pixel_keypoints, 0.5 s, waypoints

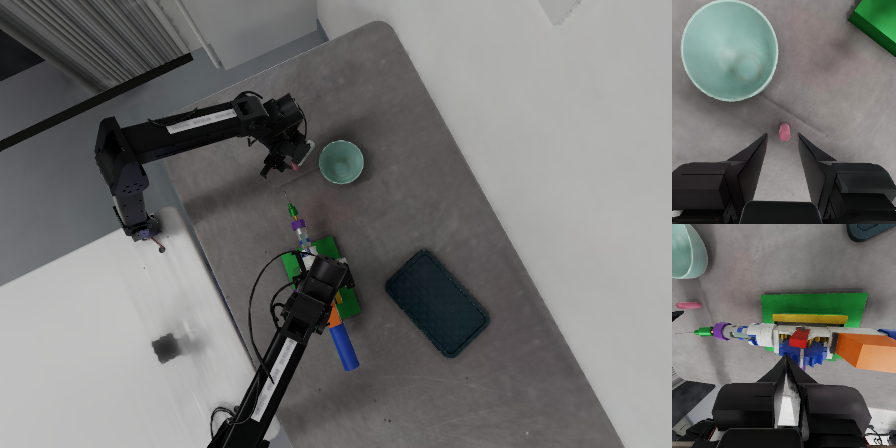R -61 131 777, -8 -9 99, 34 93 11, 0. L -115 -172 896, 25 23 94, -54 84 -6, 38. Camera 936, 0 -11 -99

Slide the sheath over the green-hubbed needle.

R475611502474580501477592502 L443380536454420532464399532
